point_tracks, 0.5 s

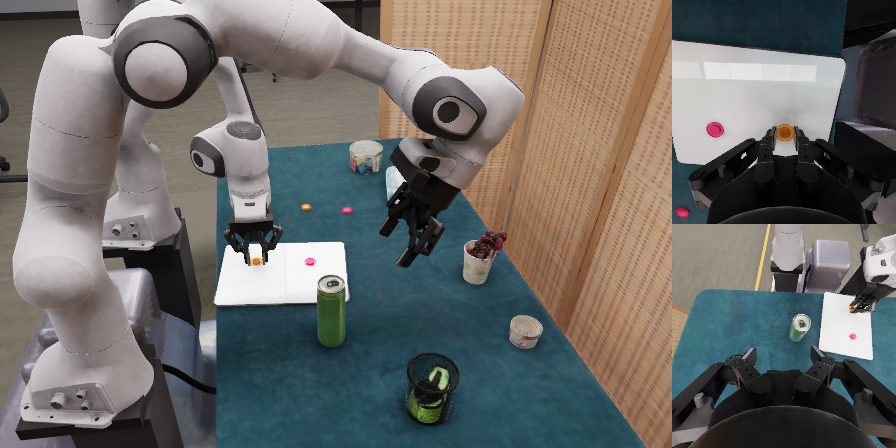R 100 40 952, -49 78 39, -26 -55 79, 85. L -187 78 1279, -1 82 58, -99 7 -11, 27. Camera 831, 0 -82 -57
0: (431.6, 191.9, 0.906)
1: (404.1, 265.7, 0.911)
2: (383.5, 230.3, 0.994)
10: (252.1, 215.0, 1.210)
11: (246.1, 257.9, 1.277)
12: (266.1, 256.4, 1.282)

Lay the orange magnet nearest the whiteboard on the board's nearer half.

0: (431.6, 191.9, 0.906)
1: (404.1, 265.7, 0.911)
2: (383.4, 230.3, 0.994)
10: (255.6, 221.3, 1.214)
11: (255.4, 264.0, 1.281)
12: (264.0, 263.3, 1.283)
